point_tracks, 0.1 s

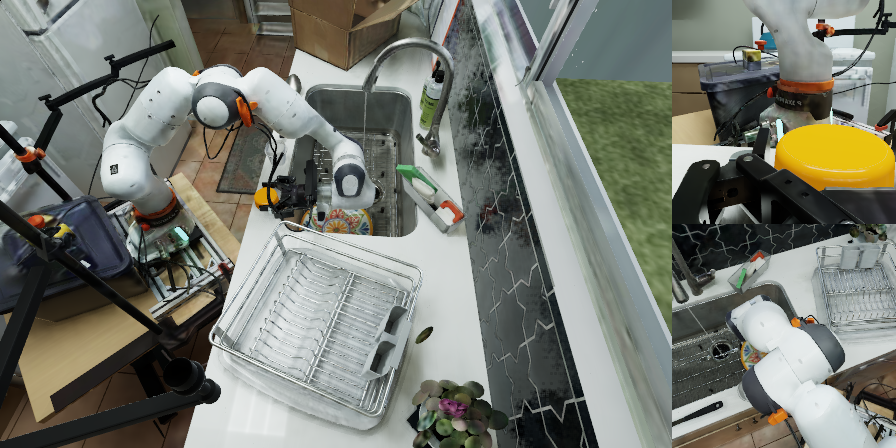R -229 -84 1068, -100 1 -2, -2 -81 58, 88. Camera 849, -1 -57 -82
0: (300.1, 196.2, 1.070)
1: (258.8, 210.5, 1.036)
2: (262.5, 183.4, 1.099)

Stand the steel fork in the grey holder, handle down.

0: (299.8, 195.2, 1.069)
1: (258.2, 209.0, 1.037)
2: (262.4, 181.7, 1.098)
